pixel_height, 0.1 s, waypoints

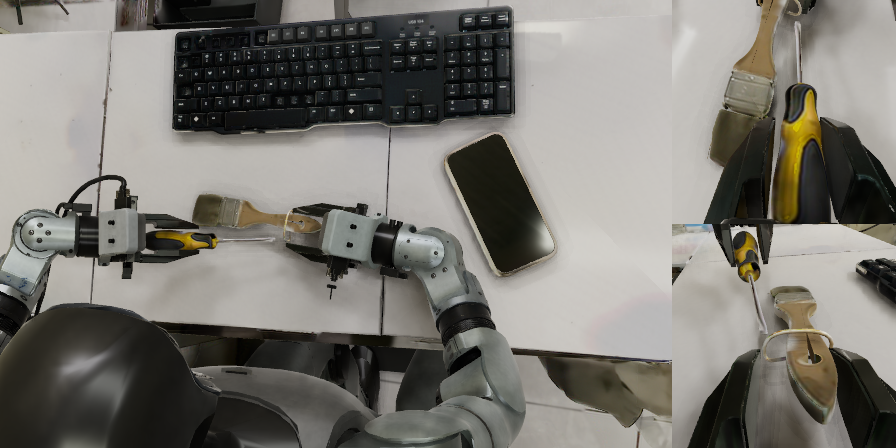R -240 819 56, -97 15 19, 20 5 98, 37. L -374 798 43, 81 59 -2, 1 -4 -100, 25. Camera 848, -23 97 7, 97 23 0

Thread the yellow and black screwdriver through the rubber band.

R298229029500500500496 L189236055504500498487
